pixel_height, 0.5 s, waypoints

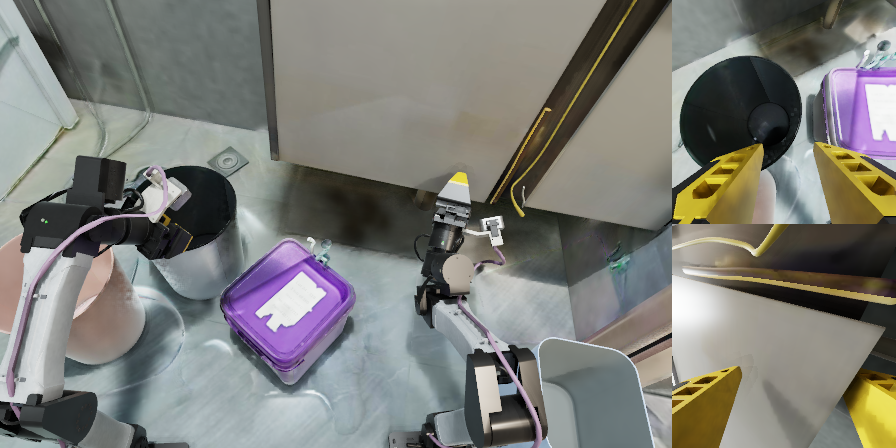R 279 612 536, 25 -52 82, 32 84 44, 94. L -264 664 444, 36 78 51, 80 3 -60, 50. Camera 1010, 5 82 58, 100 -6 0

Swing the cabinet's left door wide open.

R461207412509498497500 L174229346500500500501
